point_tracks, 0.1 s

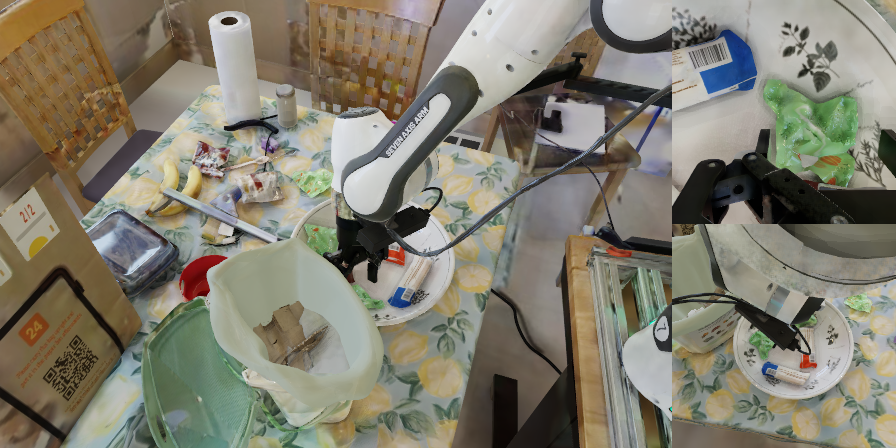R 40 124 1004, 2 88 47, -76 32 -57, 81. Camera 902, 0 -65 -76
0: (356.5, 234.1, 0.947)
1: (375.6, 278.7, 1.033)
2: (336.8, 299.5, 0.976)

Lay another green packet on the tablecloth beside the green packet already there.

0: (355.5, 240.2, 0.957)
1: (375.3, 282.9, 1.043)
2: (337.5, 304.8, 0.986)
